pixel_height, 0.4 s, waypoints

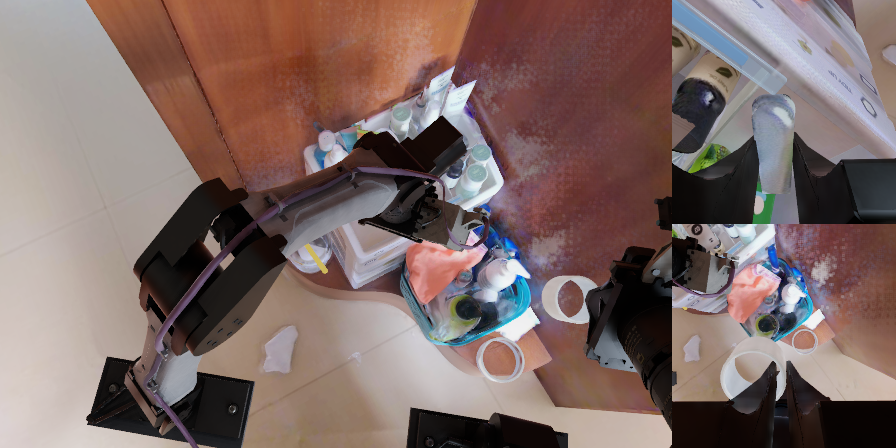R 250 479 83, 11 70 71, 99 0 -15, 7. L 69 766 271, 18 98 9, -36 15 -92, 23. Camera 1028, 0 95 31, 100 0 0

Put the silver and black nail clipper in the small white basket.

R600297549500500500493 L386202302504499497477
